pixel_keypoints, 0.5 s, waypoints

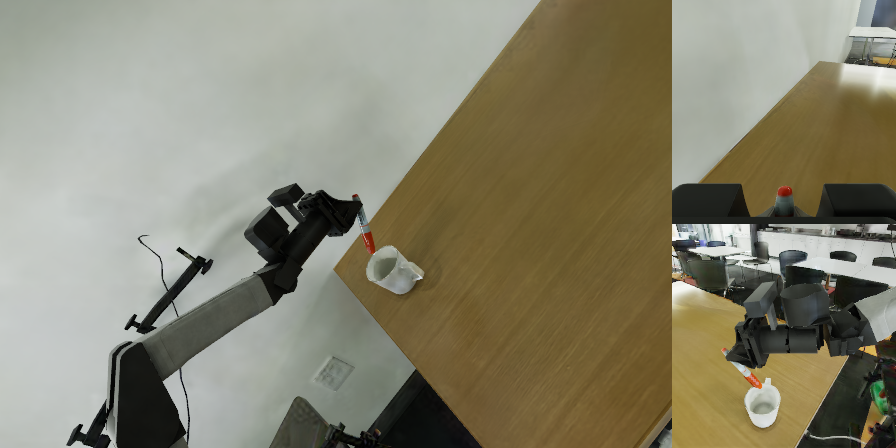R 42 -38 689, 55 -71 45, 58 -6 -81, 14. Camera 547, -71 -54 -46

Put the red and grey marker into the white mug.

R513574546539517538546516555
